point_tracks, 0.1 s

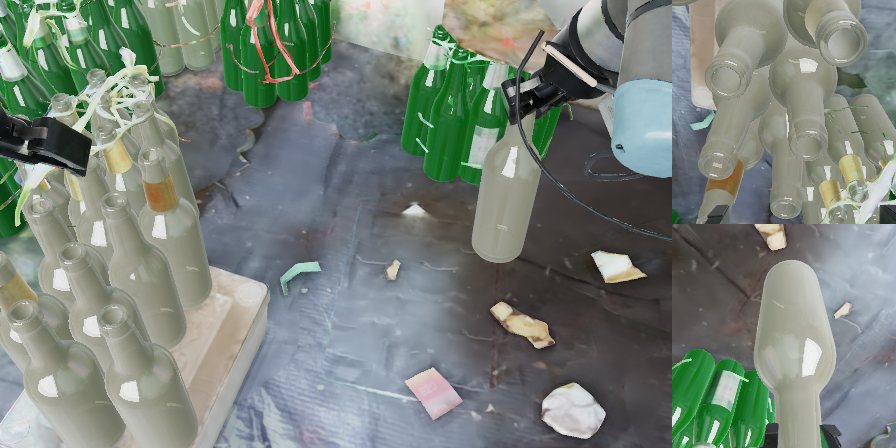R 223 -134 729, -16 21 96, -94 27 -22, 28. L -284 -60 595, 7 18 98, -99 -11 9, 87. Camera 850, 2 -64 -77
0: (582.4, 62.7, 0.614)
1: (544.5, 104.8, 0.734)
2: (508.7, 114.3, 0.724)
10: (-46.1, 118.0, 0.477)
11: (-14.1, 155.3, 0.600)
12: (91.8, 166.8, 0.590)

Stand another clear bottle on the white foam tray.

0: (553.8, 36.6, 0.564)
1: (496.2, 92.9, 0.679)
2: (482.2, 99.4, 0.672)
